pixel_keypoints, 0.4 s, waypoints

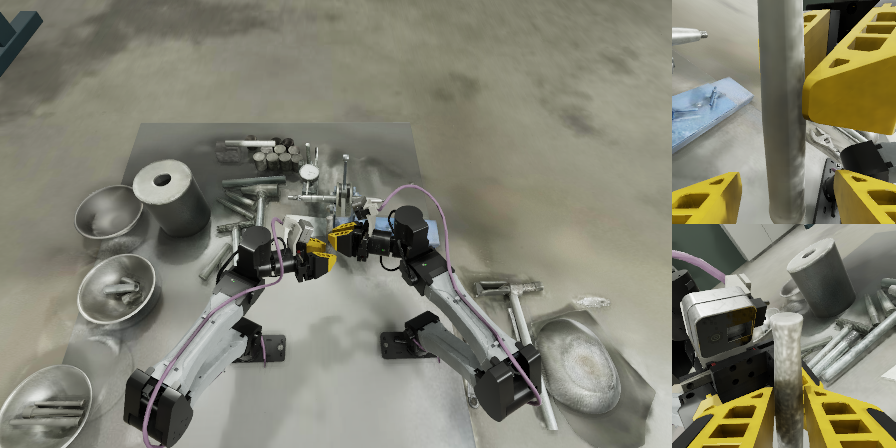R -4 27 793, -96 -14 25, 28 -44 85, 16. L -20 71 816, 93 -14 33, 36 42 -83, 49. Camera 969, 2 -52 -85

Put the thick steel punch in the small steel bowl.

R549529500497520509499514491 L444553495498549495489529488
